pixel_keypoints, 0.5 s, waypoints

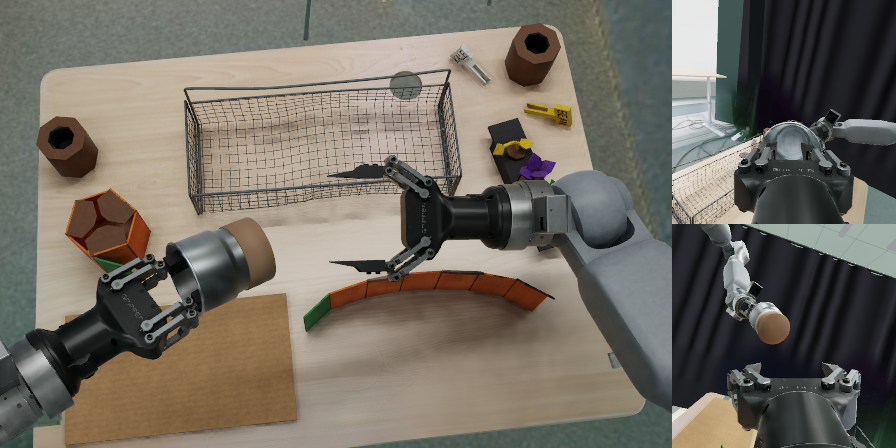R -4 -5 874, -99 1 -16, -2 -100 4, 90. L -112 35 794, 78 -49 39, 63 68 -39, 37. Camera 1077, 0 -33 -94

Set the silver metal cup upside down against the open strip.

R603491501498567502495422502 L285574565413562526389480551
